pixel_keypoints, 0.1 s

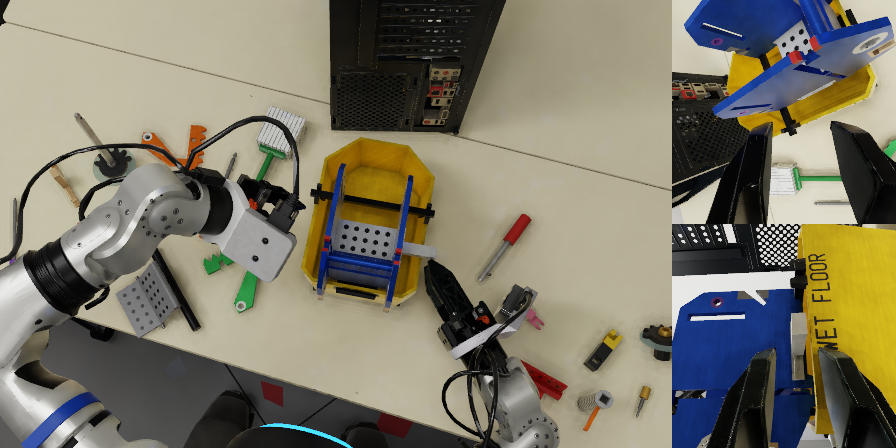R 117 58 860, -47 -83 28, -3 34 94, 25. L -51 -4 765, 63 9 77, -49 82 30, 34. Camera 942, 0 -32 -95

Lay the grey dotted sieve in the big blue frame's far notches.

R667715491615576493611591498 L349479522413526528437475533
